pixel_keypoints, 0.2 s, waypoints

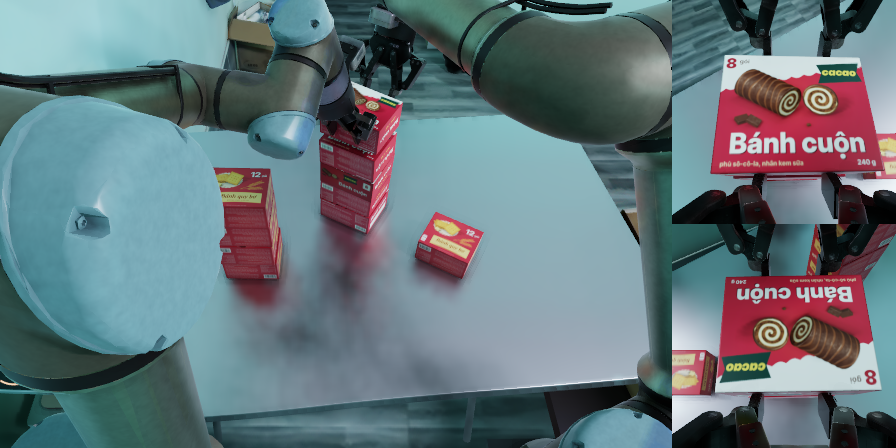R 79 -242 941, -22 83 50, -86 -41 30, 48. L 18 -164 882, 21 26 94, 86 41 -31, 48. Camera 884, 0 -61 -79

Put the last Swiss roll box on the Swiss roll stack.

R556227515555331513521311515 L494325516526384513491362515
